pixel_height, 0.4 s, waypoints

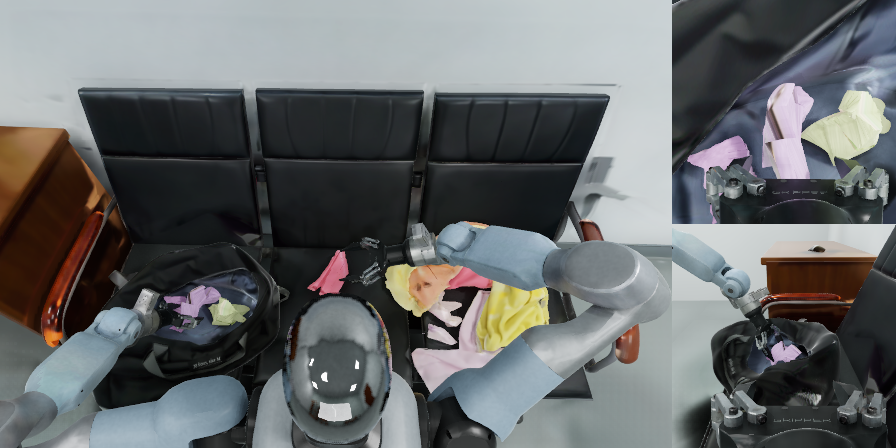R 7 891 494, -92 40 4, 4 0 100, 84. L -462 1162 479, 24 84 48, 89 0 -45, 90. Camera 1231, -1 82 57, 100 1 0

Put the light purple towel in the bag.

R341265340500500500501 L189312084499499500501
